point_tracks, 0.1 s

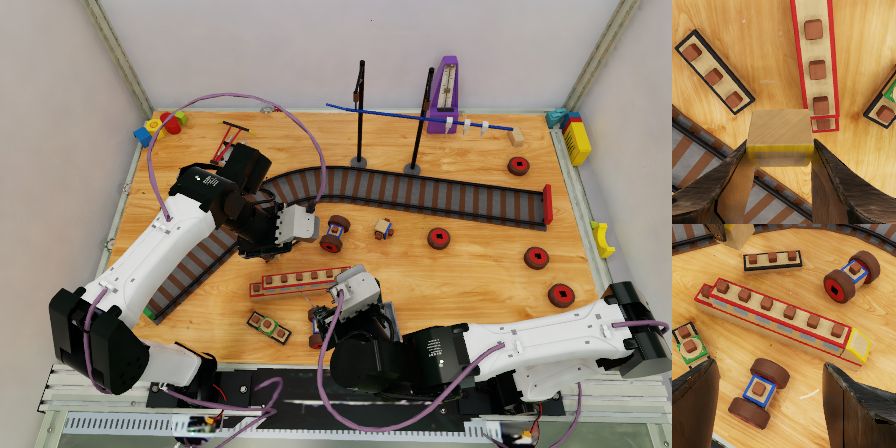R -1 127 753, -47 -58 67, 87 -43 23, 56. L -124 47 884, 47 39 80, -3 91 -42, 31. Camera 953, -2 -51 -86
0: (373.1, 357.6, 0.673)
1: (314.8, 311.9, 0.744)
2: (354.9, 290.3, 0.762)
10: (231.3, 224.2, 0.788)
11: (270.4, 260.5, 0.873)
12: (272.8, 236.1, 0.894)

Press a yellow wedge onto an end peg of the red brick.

0: (373.1, 357.5, 0.673)
1: (314.7, 311.9, 0.744)
2: (354.9, 290.2, 0.762)
10: (219.0, 236.2, 0.792)
11: (260.2, 267.4, 0.879)
12: (261.7, 248.6, 0.896)
